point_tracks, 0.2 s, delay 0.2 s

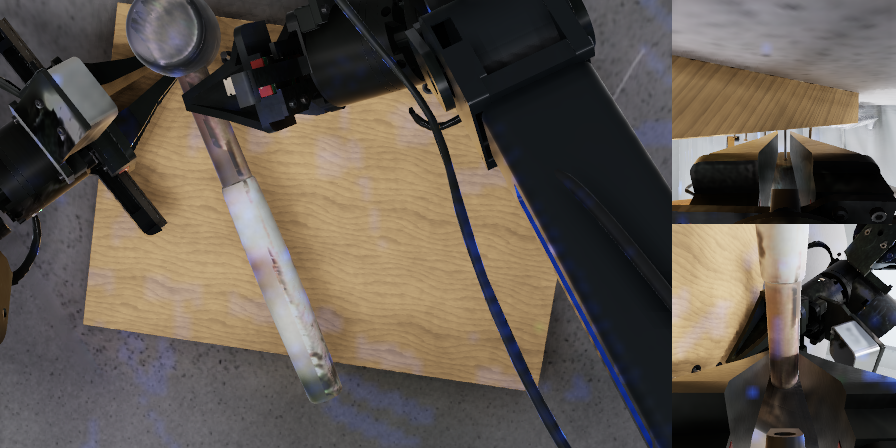R -77 -78 606, -86 18 48, -43 27 -86, 20. L -113 -108 665, 76 -61 24, -61 -79 -7, 9. Camera 708, -5 14 -99
0: (381.9, 45.7, 0.548)
1: (227.6, 93.1, 0.623)
2: (192.7, 103.2, 0.589)
10: (21.7, 170.5, 0.636)
11: (155.7, 47.3, 0.664)
12: (182.8, 82.1, 0.666)

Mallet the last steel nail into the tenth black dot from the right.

0: (382.2, 48.7, 0.559)
1: (226.6, 95.5, 0.629)
2: (208.7, 100.2, 0.612)
10: (-12.1, 197.6, 0.632)
11: (124.0, 72.4, 0.659)
12: (150.9, 106.3, 0.661)
